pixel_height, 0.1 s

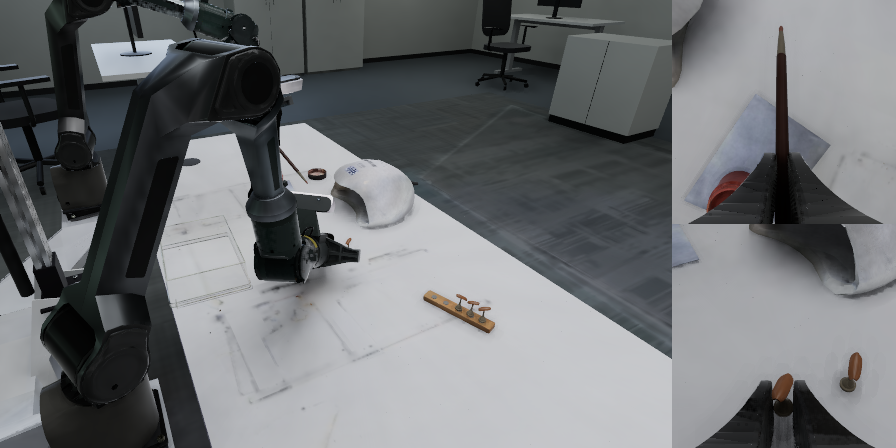R -26 430 665, 20 46 86, 97 0 -23, 10. L -134 304 879, 24 95 -19, -62 0 -78, 6. Camera 458, 0 50 87, 100 0 0

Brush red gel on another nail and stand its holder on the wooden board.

R321234050500505496490 L284146154500506500494
